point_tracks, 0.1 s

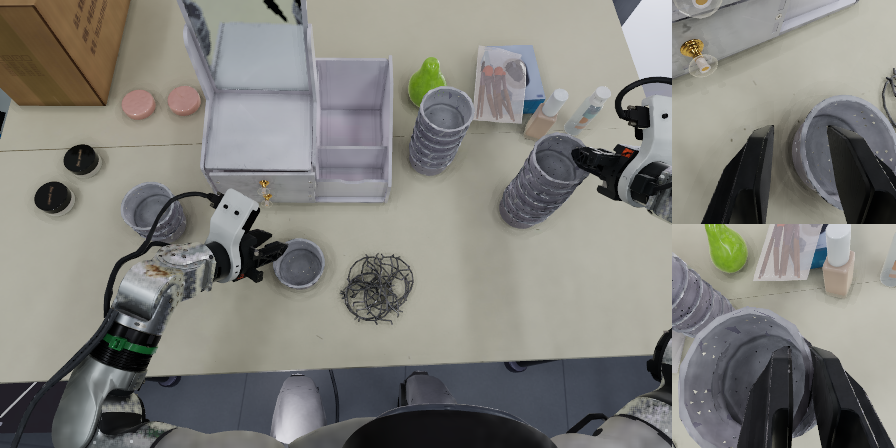R 326 -92 609, -24 -43 87, 96 5 29, 10. L -91 26 677, 58 -19 79, 78 42 -46, 30. Camera 694, 0 -37 -93
0: (659.6, 186.8, 0.505)
1: (573.0, 153.5, 0.605)
2: (591.1, 155.5, 0.614)
10: (209.6, 263.0, 0.582)
11: (286.7, 249.3, 0.666)
12: (262.6, 234.5, 0.689)

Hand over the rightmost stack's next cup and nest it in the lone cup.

0: (669.0, 181.5, 0.492)
1: (582.6, 148.4, 0.594)
2: (594.9, 149.9, 0.600)
10: (201.9, 258.0, 0.560)
11: (283.7, 244.4, 0.642)
12: (259.0, 229.1, 0.666)
